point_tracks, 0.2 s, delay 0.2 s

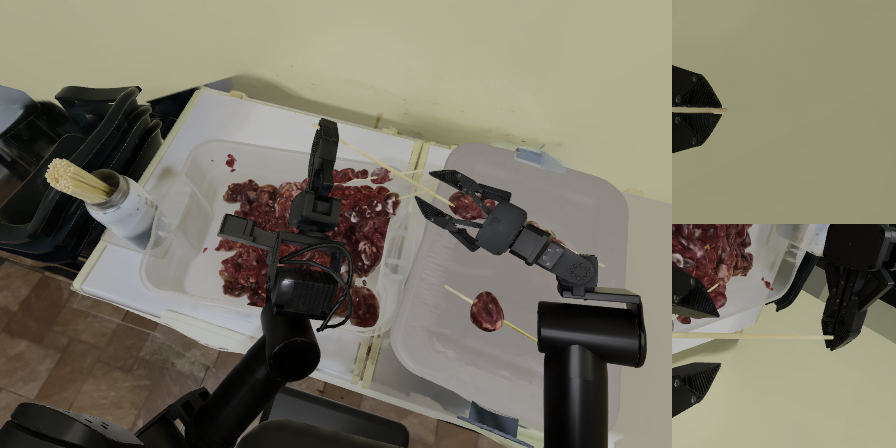R 161 -62 624, -74 -51 44, 48 -86 -20, 42. L -14 -149 563, 15 -97 19, 38 -12 -92, 4. Camera 862, 0 -43 -90
0: (492.6, 224.1, 0.571)
1: (419.3, 203.9, 0.630)
2: (438.0, 172.9, 0.618)
10: (314.9, 202.6, 0.540)
11: (329.7, 126.4, 0.552)
12: (324.3, 131.9, 0.574)

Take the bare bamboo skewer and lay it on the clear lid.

0: (490.7, 225.9, 0.572)
1: (423.8, 195.4, 0.627)
2: (429.9, 185.3, 0.623)
10: (314.7, 202.4, 0.540)
11: (329.2, 126.7, 0.554)
12: (324.6, 131.4, 0.572)
